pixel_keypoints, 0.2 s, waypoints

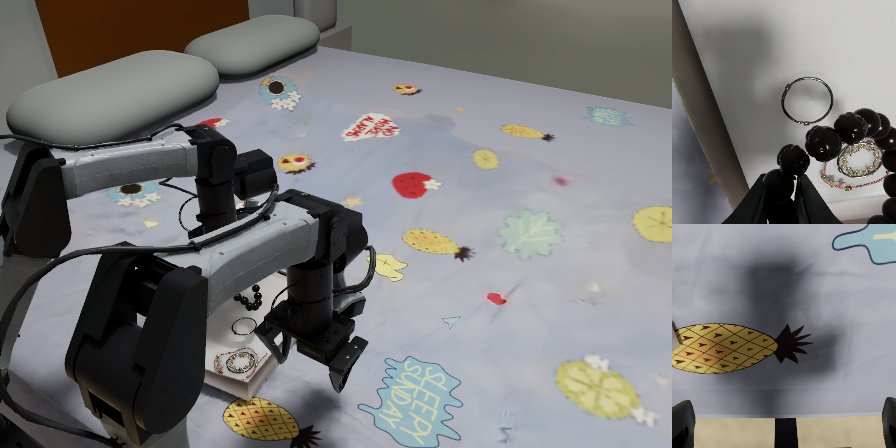R -35 200 730, -2 85 53, 85 30 -44, 93. L -191 92 920, 1 85 52, 81 31 -51, 15. Camera 976, 0 -82 -57

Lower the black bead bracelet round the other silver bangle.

R478617477445689484517742483 L384493496399584499389577494
